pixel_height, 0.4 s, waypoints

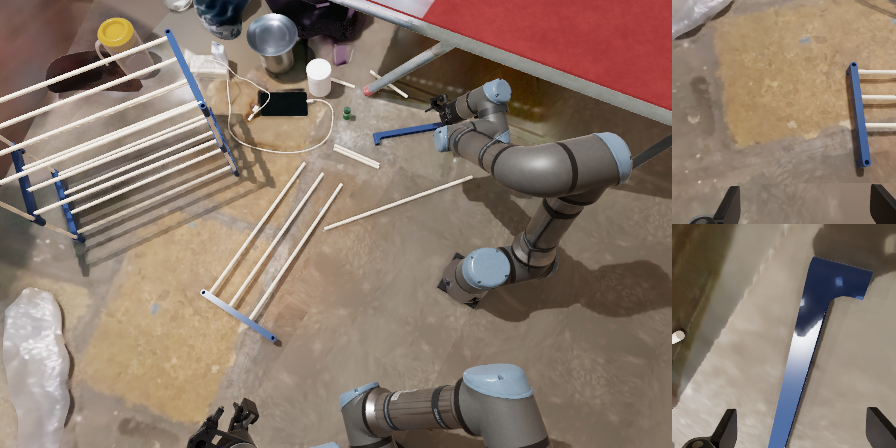R 337 1306 777, -44 88 18, 34 35 -87, 88. L -236 966 -147, -39 89 25, 53 0 85, 88. Camera 1383, 0 96 29, 100 0 0

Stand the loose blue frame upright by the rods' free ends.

R434124061491517511500
